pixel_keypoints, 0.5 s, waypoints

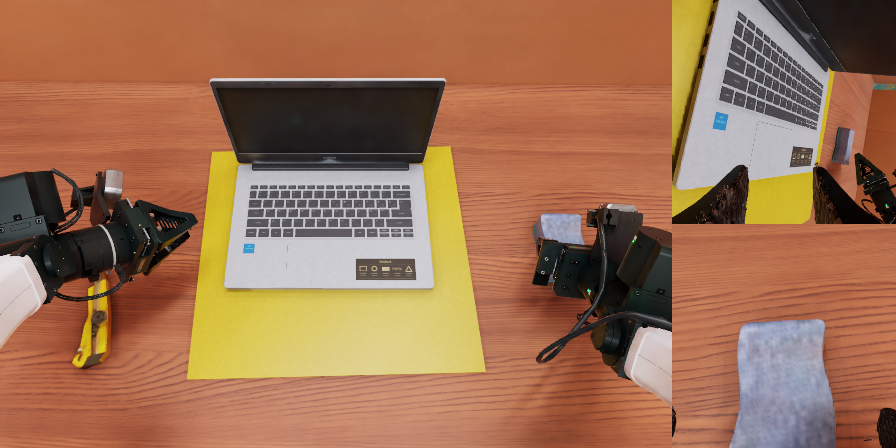R 350 36 742, 7 -39 92, 99 9 -4, 93. L -208 5 694, 69 -22 69, 48 -57 -67, 35. Camera 753, -1 -47 -88

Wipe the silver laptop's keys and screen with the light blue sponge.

R770606513695542514777552512 L261589496346526526337565509
